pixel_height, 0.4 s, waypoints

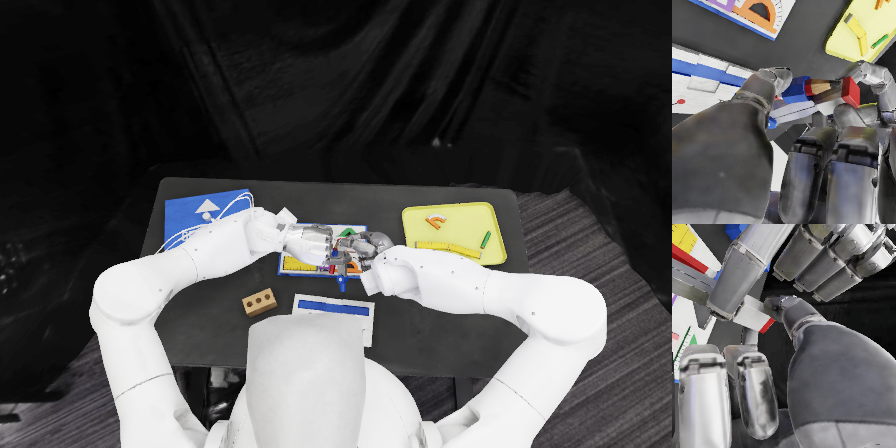R 17 945 398, -88 41 23, -47 -78 -42, 18, tips -42 -83 196, -42 -108 196, -22 -77 99, -3 -78 93, 16 -85 82. L 2 968 379, 58 75 32, 81 -52 -28, 37, tips -50 70 198, -51 117 198, -28 75 100, -8 77 94, 9 86 86. Camera 1154, 0 90 43, 100 0 0

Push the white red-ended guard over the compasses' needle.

R342243207499499500513t497505502i499496501m500500500 L336252187500500500493t500499500r500500500l500500500
